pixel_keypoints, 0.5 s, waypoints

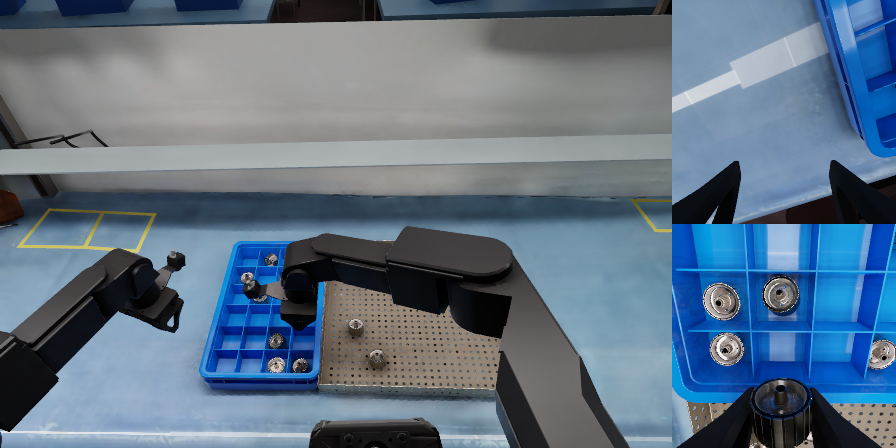R -74 193 870, -6 72 69, 2 -69 73, 35. L -347 195 849, 5 69 72, 91 26 -32, 59. Camera 843, -3 -73 -68

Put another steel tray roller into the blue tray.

R465600523465660536465647506 L304593500344657499311635501
